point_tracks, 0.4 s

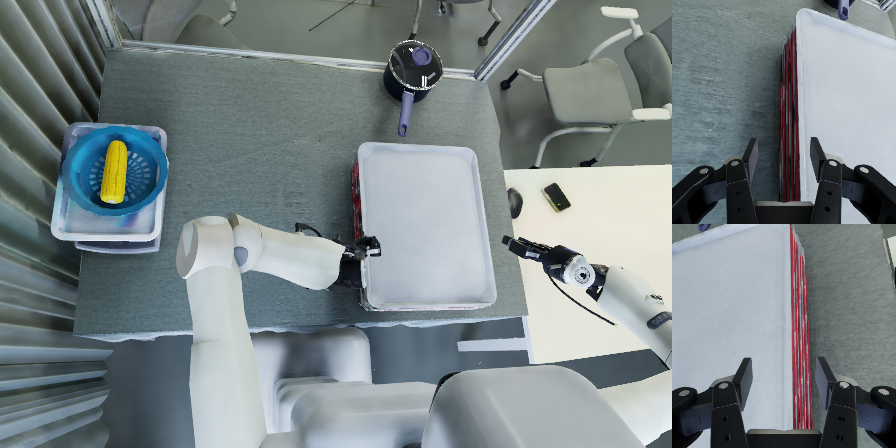R 442 43 1082, -45 -33 83, 86 11 50, 54. L 34 31 1012, 10 -33 94, 99 -9 -13, 54. Camera 1140, 19 -28 -94
0: (555.5, 260.5, 0.982)
1: (503.8, 239.8, 1.063)
2: (523.3, 242.5, 1.101)
10: (346.9, 258.4, 0.900)
11: (366.7, 236.2, 1.008)
12: (335.0, 238.8, 1.017)

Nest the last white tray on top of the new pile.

0: (558.2, 260.4, 0.976)
1: (506.0, 239.5, 1.057)
2: (525.6, 242.2, 1.094)
10: (343.1, 258.7, 0.893)
11: (363.4, 236.4, 1.001)
12: (331.3, 239.0, 1.011)
